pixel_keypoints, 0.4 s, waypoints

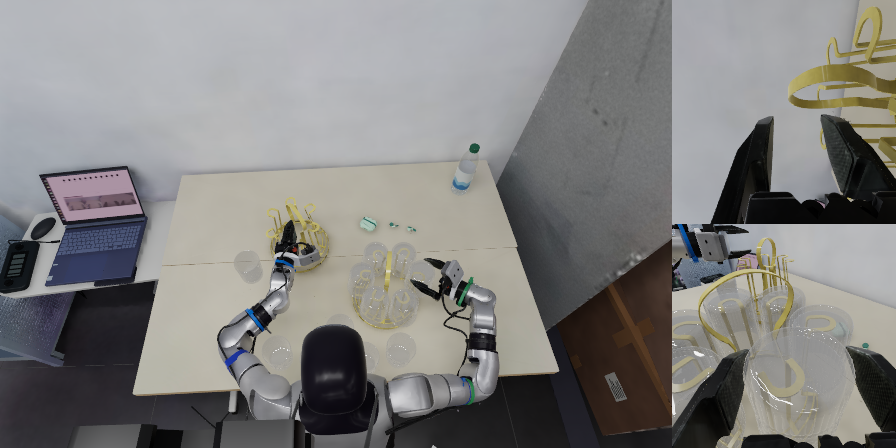R 231 130 1040, -80 -35 49, 58 -69 43, 70. L -126 10 1088, 10 -83 56, 3 56 83, 33. Camera 1128, -3 -55 -83

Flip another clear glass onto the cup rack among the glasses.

R624602512576590513589559507 L449560500457511497455498503
